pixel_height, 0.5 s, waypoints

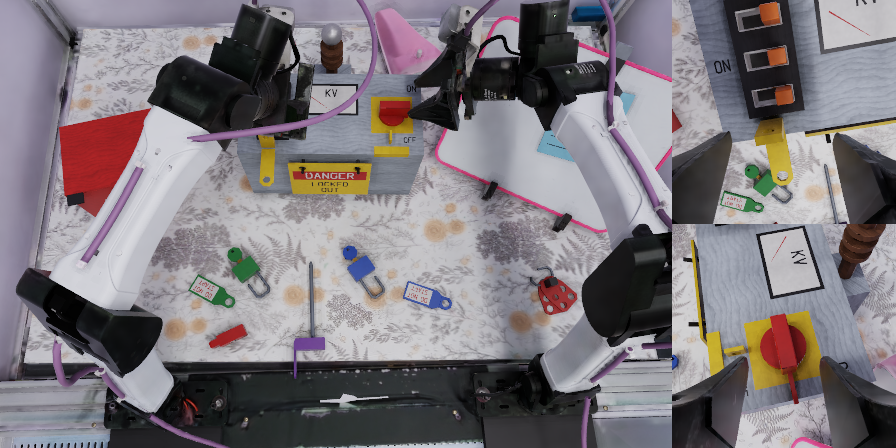R 125 652 416, -91 35 20, 21 0 98, 53. L -95 642 373, 11 82 57, 98 -1 -18, 70. Camera 893, 0 95 31, 100 0 0

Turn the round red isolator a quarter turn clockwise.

R402102217501500501499 L270118251500500500499
